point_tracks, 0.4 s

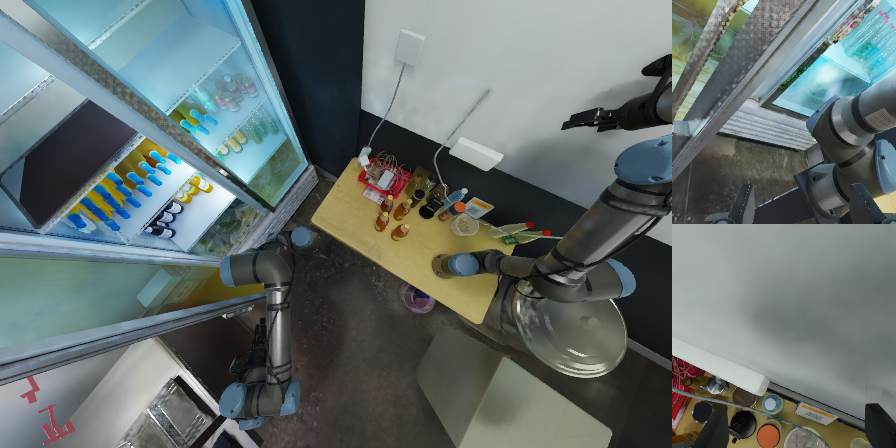R 712 -281 546, 15 -22 96, 98 13 -12, 88. L -336 439 835, -22 -65 73, 50 -71 -49, 64. Camera 1226, -9 -25 -96
0: (639.0, 112.8, 0.431)
1: (560.0, 126.1, 0.553)
2: (602.3, 128.6, 0.540)
10: (258.2, 354.1, 0.748)
11: (263.4, 318.4, 0.815)
12: (257.6, 327.1, 0.856)

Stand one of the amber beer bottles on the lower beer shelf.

0: (639.0, 112.8, 0.431)
1: (560.0, 126.1, 0.553)
2: (602.2, 128.6, 0.540)
10: (284.2, 348.4, 0.763)
11: (282.7, 314.1, 0.813)
12: (286.1, 320.0, 0.874)
